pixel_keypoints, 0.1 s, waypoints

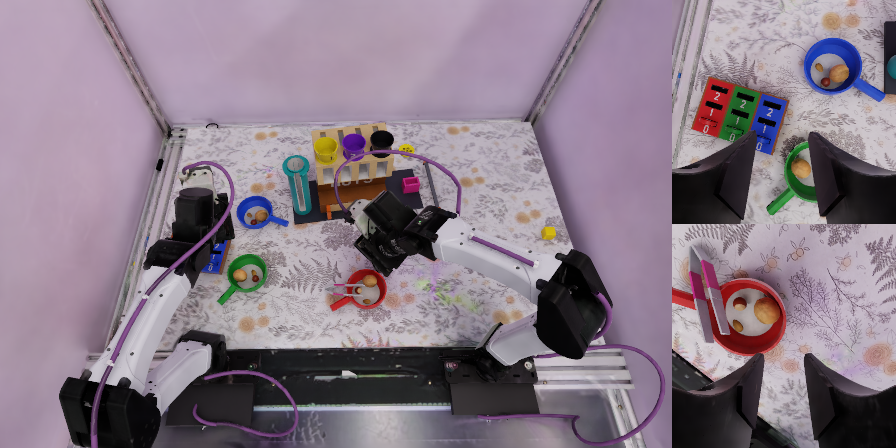R 105 85 926, -31 21 93, 64 -68 36, 37. L -278 -2 908, -17 -38 91, 98 -14 13, 46. Camera 967, -2 -50 -86

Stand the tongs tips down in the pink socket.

R570547498540571499553548497 L346533469379495470346496477
